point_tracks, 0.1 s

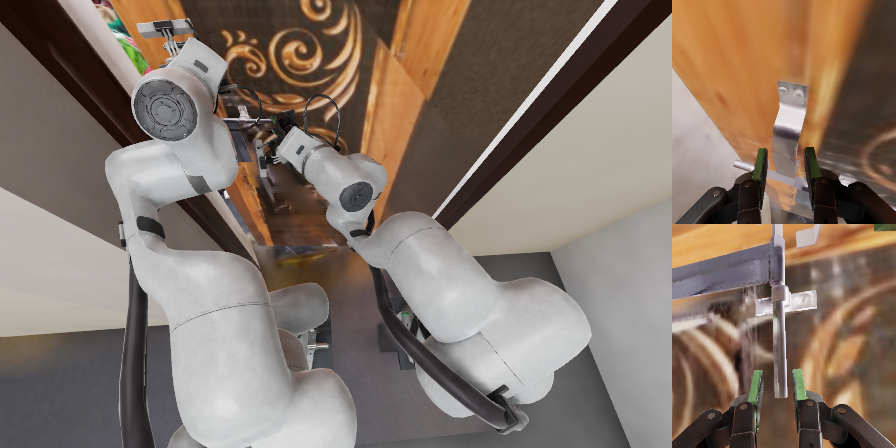R -152 -255 720, -57 -60 57, 2 -69 -72, 30. L -304 -299 620, -29 -48 83, 94 -28 17, 37. Camera 1610, 4 -42 -91
0: (299.8, 145.4, 0.652)
1: (278.1, 133.7, 0.738)
2: (275.5, 115.4, 0.702)
10: (191.6, 94.1, 0.521)
11: (211.9, 86.4, 0.625)
12: (185.4, 91.5, 0.615)

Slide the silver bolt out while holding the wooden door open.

0: (297.9, 143.6, 0.654)
1: (276.3, 132.3, 0.740)
2: (273.8, 113.7, 0.704)
10: (191.1, 94.5, 0.525)
11: (211.4, 85.9, 0.628)
12: (184.8, 91.0, 0.619)
